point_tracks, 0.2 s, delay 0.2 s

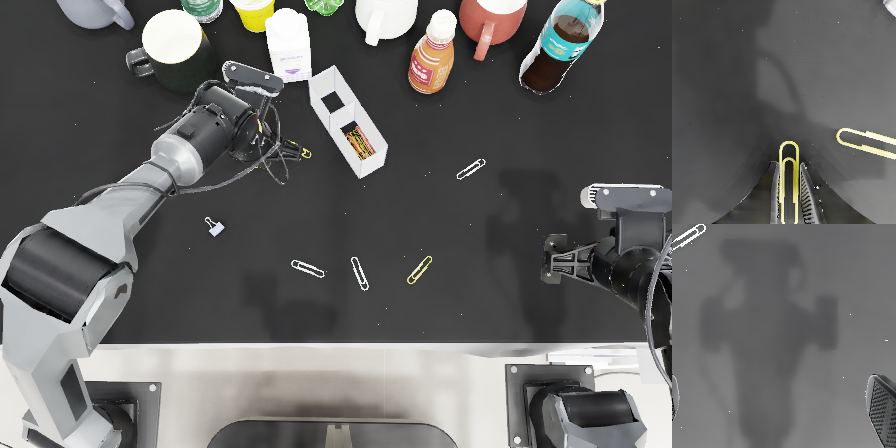R 302 27 757, 1 -18 98, 100 0 -1, 98. L -111 -112 933, 8 3 100, 96 28 -8, 9. Camera 893, 0 -24 -97
0: (637.7, 272.6, 0.639)
1: (541.5, 246.4, 0.758)
2: (641.4, 246.5, 0.757)
10: (241.2, 133.1, 0.814)
11: (269.0, 149.6, 0.932)
12: (250.2, 144.2, 0.934)

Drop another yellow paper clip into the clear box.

0: (637.7, 272.5, 0.639)
1: (541.4, 246.3, 0.758)
2: (641.5, 246.4, 0.757)
10: (244.1, 130.7, 0.790)
11: (270.2, 144.8, 0.909)
12: (254.0, 141.7, 0.910)
